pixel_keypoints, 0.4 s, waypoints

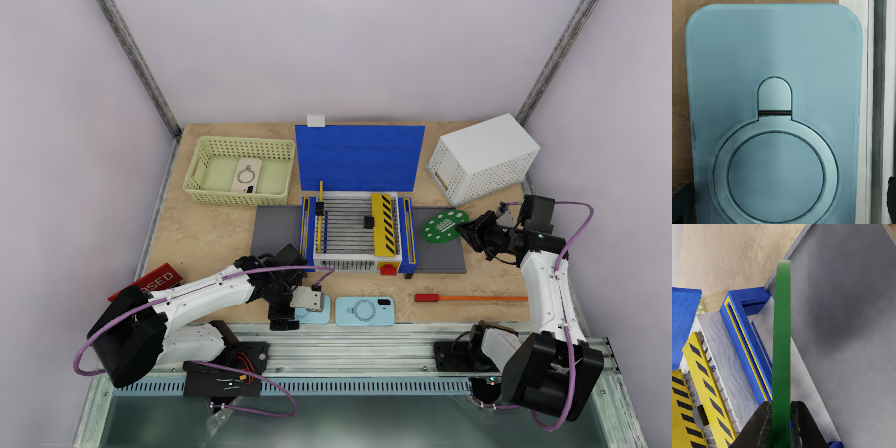R 305 12 899, -49 -18 85, 49 75 44, 6. L -100 216 940, 30 49 82, -2 86 -51, 86. Camera 949, -1 -50 -87

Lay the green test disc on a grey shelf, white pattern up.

R664528508619507504621516501 L443602514462654516465598510
